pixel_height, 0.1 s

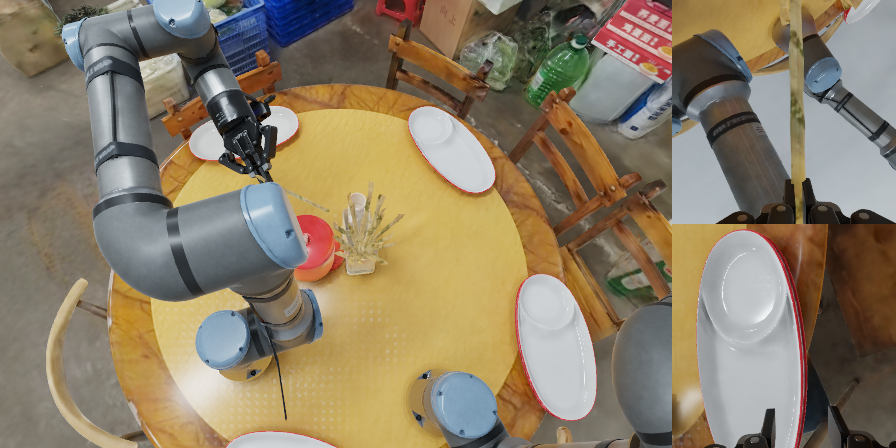R 687 935 124, -49 87 1, 87 49 -1, 40. L -131 648 372, 46 32 -83, 83 -49 27, 8. Camera 1074, 0 92 40, 100 0 0

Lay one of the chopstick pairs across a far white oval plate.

R637338138500500500499 L277141470516504494492
